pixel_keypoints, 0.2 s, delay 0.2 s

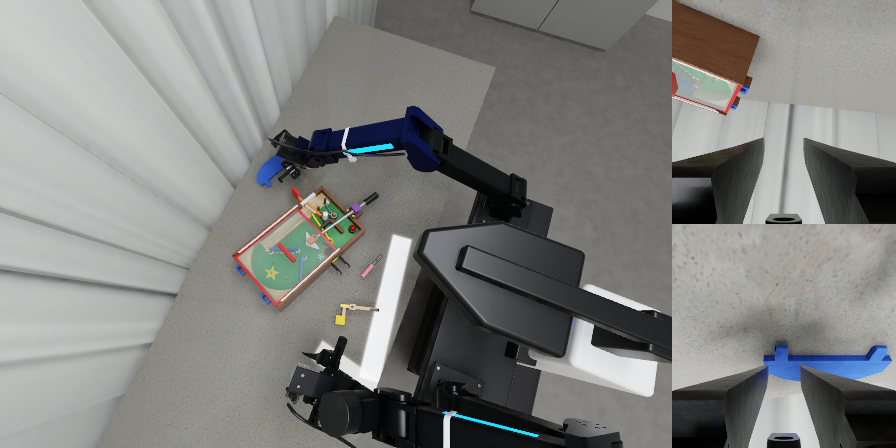R -127 -189 1011, -35 -10 93, -72 67 -20, 28. L -67 295 692, -69 -15 71, -36 92 -15, 30. Camera 962, 0 -28 -96

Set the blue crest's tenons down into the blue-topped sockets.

R471406506467401506454419505 L508754496463732493470697496
